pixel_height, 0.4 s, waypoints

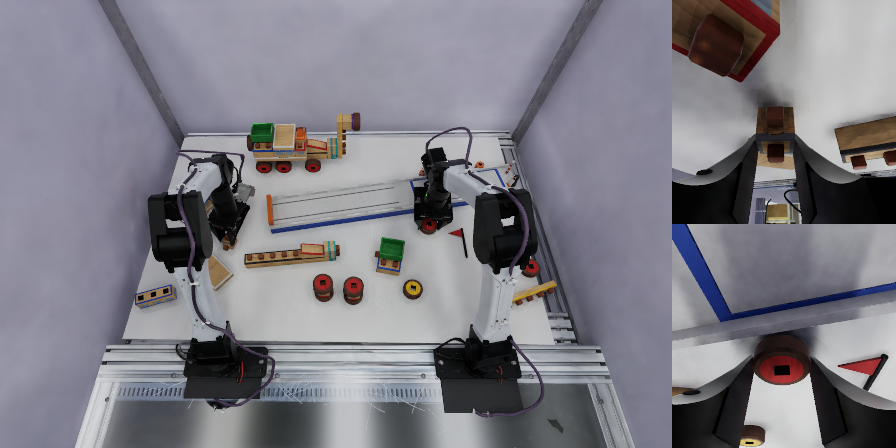R 254 942 559, 3 99 16, 100 -2 -6, 51. L -329 928 508, -2 99 -10, 95 -1 -30, 31. Camera 960, -2 86 51, 100 2 0

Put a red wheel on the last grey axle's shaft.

R429224018500500500460 L239217105536523523469
